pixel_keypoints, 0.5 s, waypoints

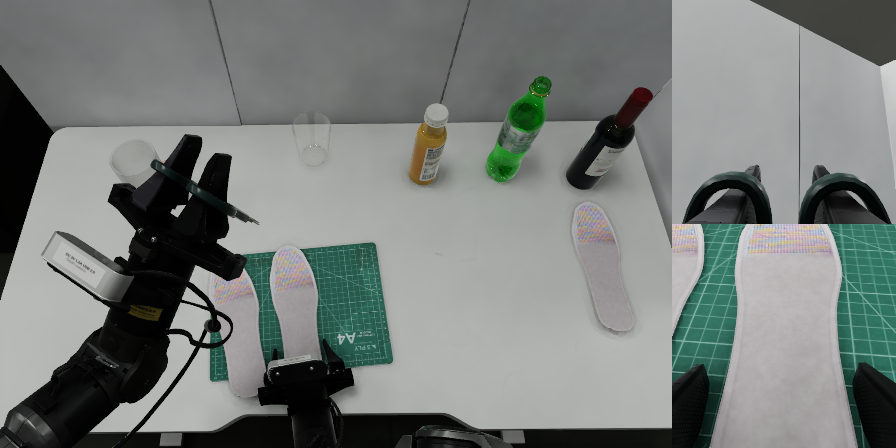R -57 211 840, -18 -52 84, 98 -18 10, 74. L -115 -56 440, 42 -87 -25, 83 48 -28, 26. Camera 855, -1 -46 -89

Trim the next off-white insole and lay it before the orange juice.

R476783504454698508478690501 L320580500379413507356393494
